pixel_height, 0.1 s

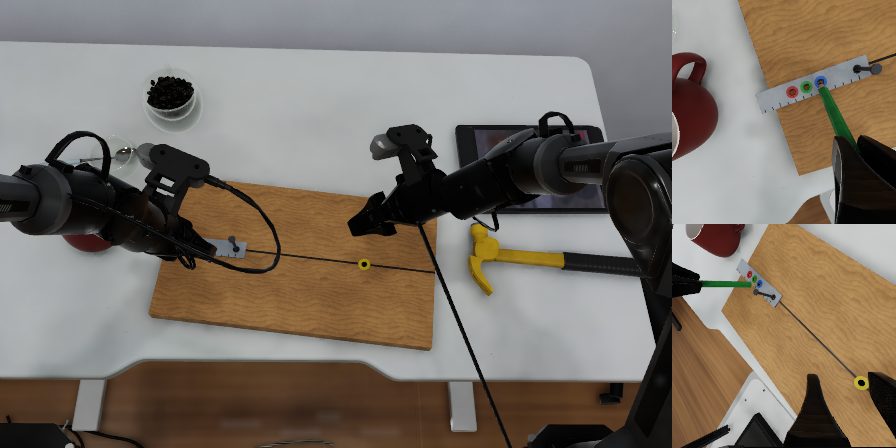R 74 710 336, -64 76 0, 66 56 50, 44. L -179 711 300, 8 98 19, 92 0 -40, 9. Camera 844, 4 91 42, 100 -4 0

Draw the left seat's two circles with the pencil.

R369221134500500500501 L174243144498500501491
